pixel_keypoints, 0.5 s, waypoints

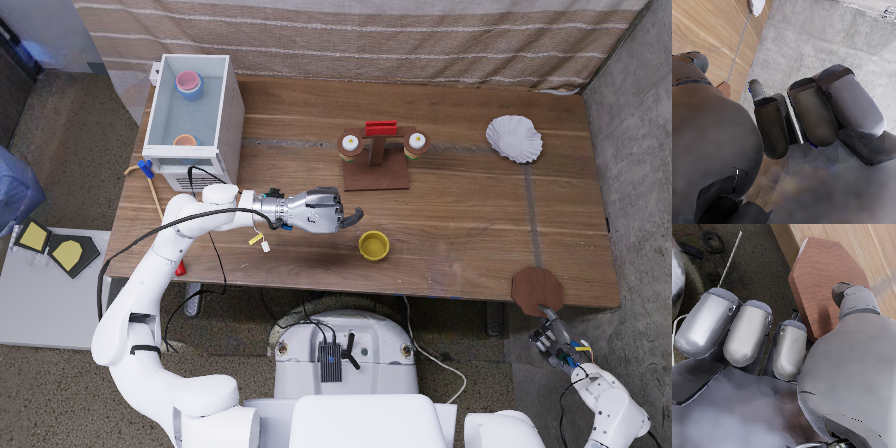R 558 236 1217, -46 -77 44, -4 -47 -88, 30, tips -49 -146 231, -48 -182 232, -22 -142 136, 2 -144 130, 17 -149 127. L 23 -31 1013, 46 -33 82, 84 -13 -53, 46, tips -76 142 216, -75 196 217, -40 149 120, -16 154 117, 1 158 112. Camera 1221, 1 -38 -93

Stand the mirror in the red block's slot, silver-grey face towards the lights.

R729685503698629492700624514t506488494i506515494m500500500l500500500 L484506500523477498497483502t500500500i500500500
